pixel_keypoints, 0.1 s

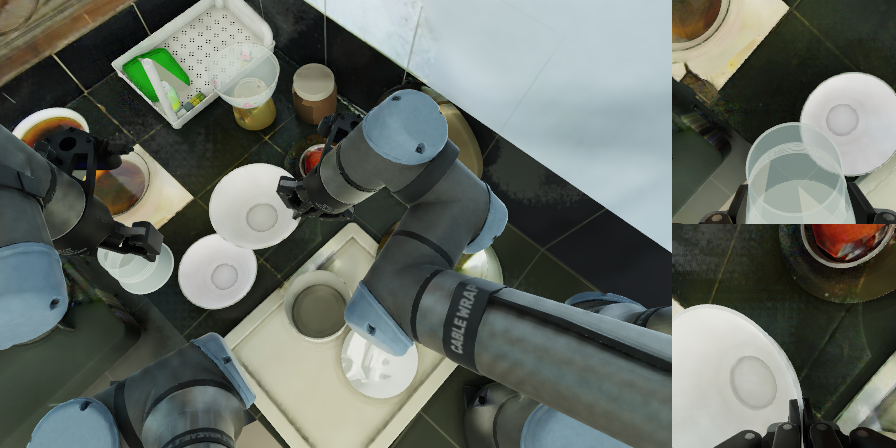R -61 -20 661, -44 26 86, 88 32 35, 5. L -300 44 570, 0 36 93, 100 0 0, 67. Camera 759, 1 -38 -93

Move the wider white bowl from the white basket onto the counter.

R455424595432445592441454585 L226503484297547487264548487
